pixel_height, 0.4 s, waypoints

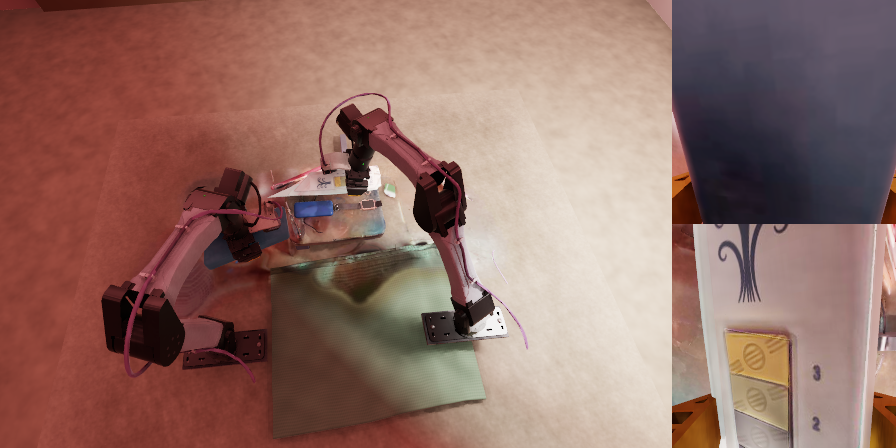R 27 861 586, -23 97 -1, -9 -1 100, 68. L -243 818 388, 0 98 20, 41 19 -89, 81. Camera 948, -1 89 46, 100 2 0

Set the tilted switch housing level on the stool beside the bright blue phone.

R350181088500500500495 L246237131500500500479
